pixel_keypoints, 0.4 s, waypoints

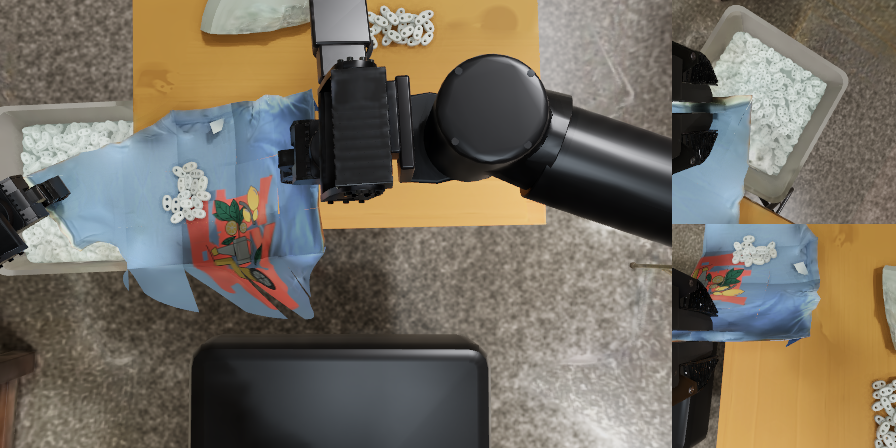R -24 -59 713, -17 4 98, 98 -4 17, 9. L -384 -31 819, -12 -15 98, 85 -53 2, 9. Camera 907, -1 -4 -100

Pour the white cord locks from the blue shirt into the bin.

R479391426450416438468415437 L180467546227459541214472542
